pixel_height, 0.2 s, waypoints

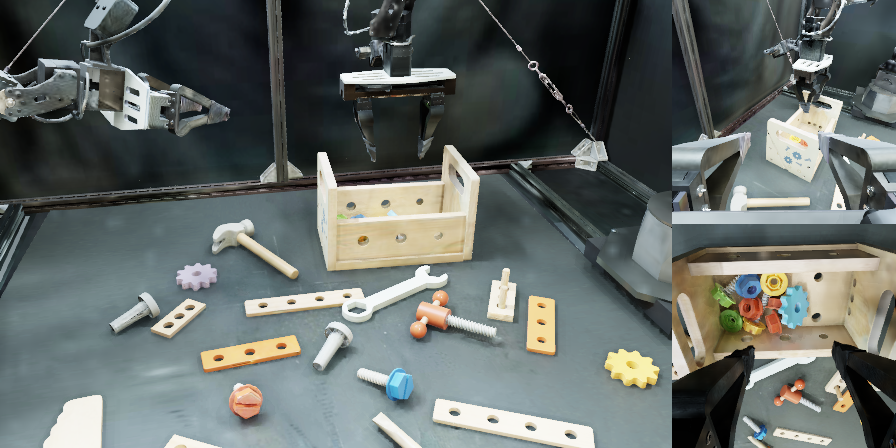R 86 324 826, 1 100 -1, 99 -1 13, 60. L -155 233 740, 79 22 58, 60 -8 -79, 61. Camera 469, 0 47 88, 100 0 0

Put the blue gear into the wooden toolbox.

done
